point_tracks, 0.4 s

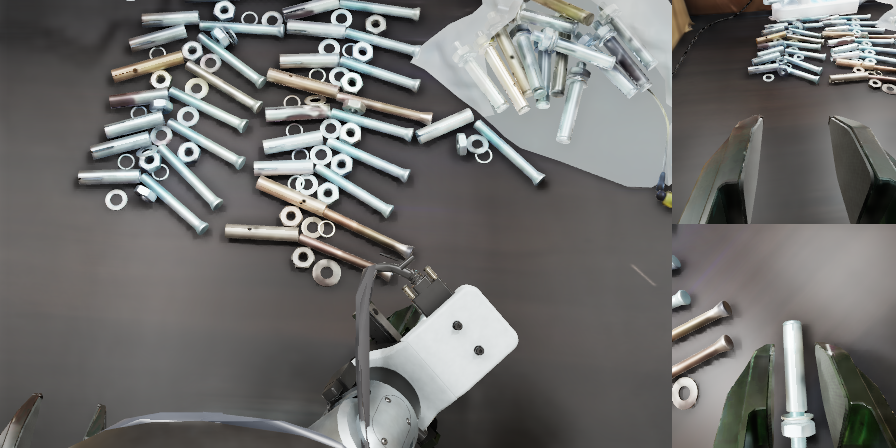R 62 76 757, 31 -34 89, 64 76 7, 21. L -166 119 650, 18 -80 57, 98 19 -4, 35. Camera 759, 0 -31 -95
0: (375.8, 413.9, 0.651)
1: (404.7, 308.3, 0.756)
2: (440.7, 351.3, 0.758)
10: (-3.5, 614.4, 0.582)
11: (110.0, 425.8, 0.649)
12: (23.7, 408.2, 0.651)

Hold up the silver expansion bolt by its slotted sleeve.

0: (379.0, 403.0, 0.631)
1: (403.6, 297.1, 0.737)
2: (441.7, 341.0, 0.739)
10: (-3.3, 614.4, 0.582)
11: (109.7, 425.8, 0.649)
12: (24.5, 408.4, 0.651)
